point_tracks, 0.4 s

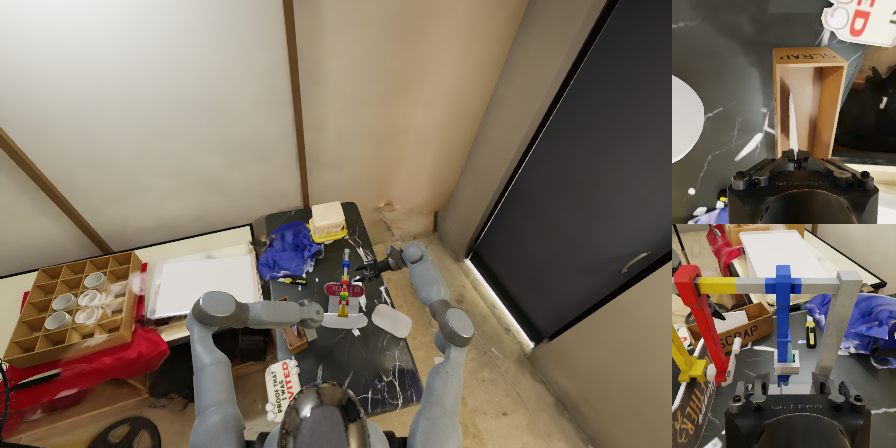R 89 230 1337, -77 37 51, 8 -75 66, 51. L -186 427 1333, -29 34 89, -88 27 -39, 3. Camera 1398, 1 -66 -75
0: (378.8, 267.6, 1.276)
1: (355.6, 282.6, 1.314)
2: (356.2, 268.7, 1.361)
10: (299.0, 318.5, 1.226)
11: (291.7, 321.3, 1.328)
12: (296.5, 319.2, 1.337)

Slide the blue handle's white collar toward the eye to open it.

0: (368.2, 272.0, 1.301)
1: (345.9, 286.2, 1.340)
2: (346.6, 273.6, 1.384)
10: (299.0, 318.5, 1.226)
11: (290.3, 321.9, 1.326)
12: (297.8, 318.7, 1.340)
